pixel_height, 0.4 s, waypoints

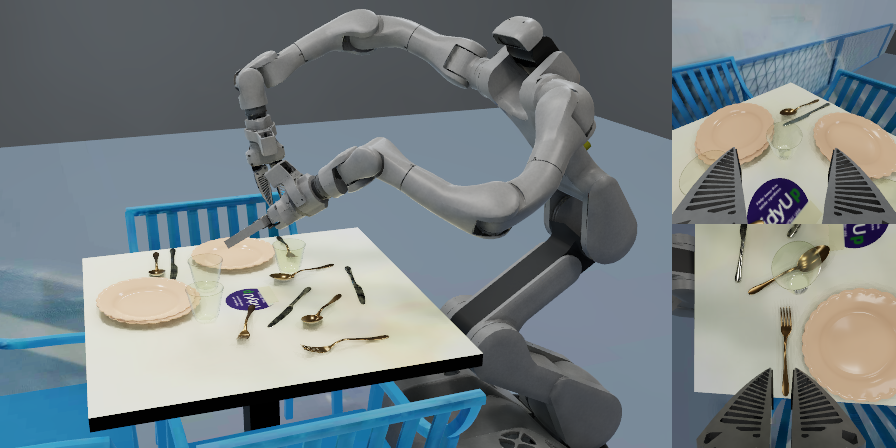R -161 688 2060, 20 98 -6, -94 17 -29, 25. L -217 660 1742, -75 57 33, 40 -1 92, 120. Camera 822, 0 34 94, 100 0 0

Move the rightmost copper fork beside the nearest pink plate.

R277202135499500500501 L244234162500500500501
